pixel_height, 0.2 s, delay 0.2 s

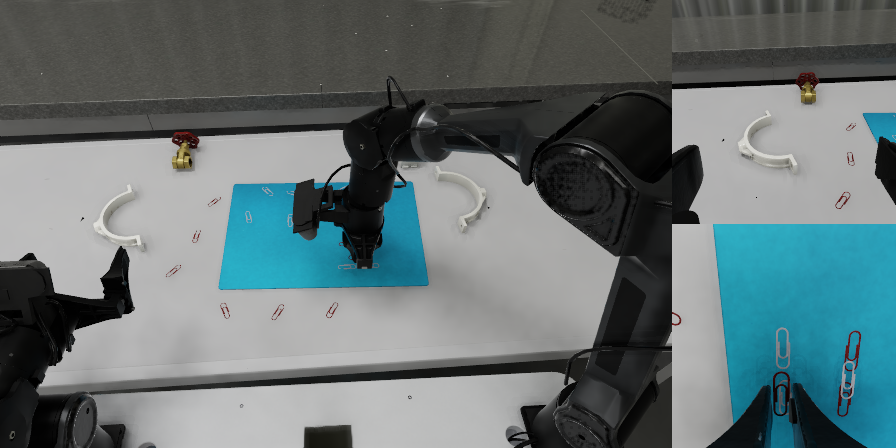R 34 555 411, 0 100 -1, -1 1 100, 8. L -313 446 316, -8 19 98, 100 4 7, 100. Camera 596, 0 76 64, 100 0 0

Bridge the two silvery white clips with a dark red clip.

R361257027500500500492 L076263150
